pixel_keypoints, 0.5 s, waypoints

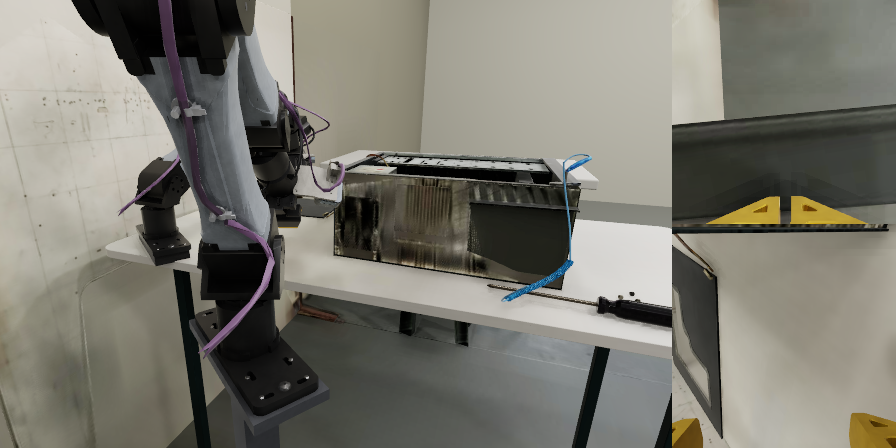R -77 -38 704, 15 36 92, -6 93 -35, 54. L -126 -130 1305, 12 82 55, 92 12 -37, 0. Camera 289, 0 -95 -30

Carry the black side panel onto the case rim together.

R414386587439418572432469564 L458402509470448514464447514
